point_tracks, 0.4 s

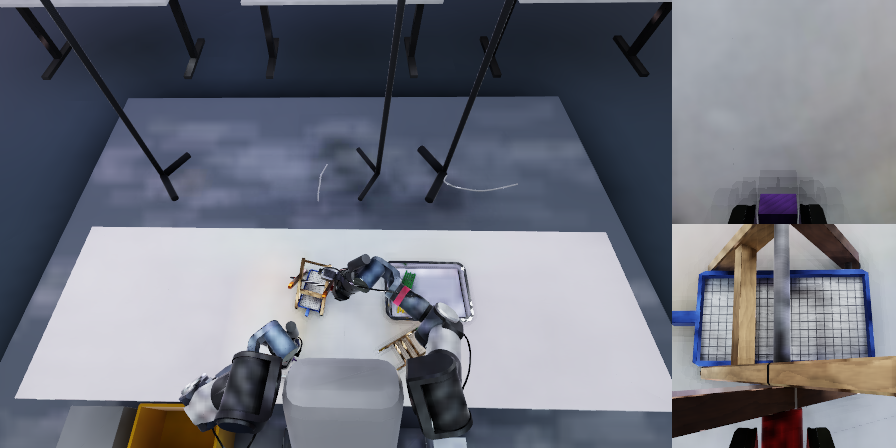R -1 249 1355, -48 35 81, 27 -82 51, 22. L -180 497 1313, 1 53 85, 47 -75 46, 18. Camera 1400, -1 -53 -85
0: (351.6, 281.4, 1.258)
1: (334.3, 293.0, 1.344)
2: (337.2, 283.2, 1.366)
10: (284.0, 348.7, 1.211)
11: (291.0, 351.2, 1.322)
12: (285.6, 360.4, 1.304)

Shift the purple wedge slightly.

0: (351.6, 281.4, 1.258)
1: (335.0, 290.4, 1.350)
2: (336.4, 285.7, 1.360)
10: (284.2, 348.9, 1.215)
11: (289.9, 353.5, 1.322)
12: (287.1, 358.4, 1.313)
